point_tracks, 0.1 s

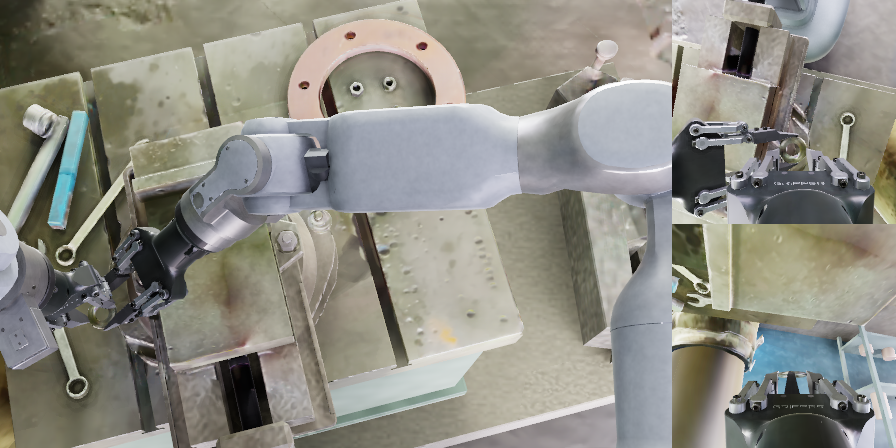R -268 101 1021, -69 56 45, 48 83 -29, 33. L -274 101 1013, 15 25 96, -87 49 1, 33. Camera 1199, 0 -33 -94
0: (168.1, 255.1, 0.967)
1: (96.3, 291.7, 1.029)
2: (114.7, 331.1, 1.014)
10: (49.9, 293.9, 0.898)
11: (78.4, 323.2, 1.013)
12: (118.2, 300.6, 1.013)

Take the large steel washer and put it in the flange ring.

0: (168.1, 255.3, 0.967)
1: (97.4, 294.1, 1.028)
2: (113.5, 328.6, 1.015)
10: (49.7, 294.1, 0.898)
11: (79.9, 322.4, 1.013)
12: (116.5, 301.5, 1.013)
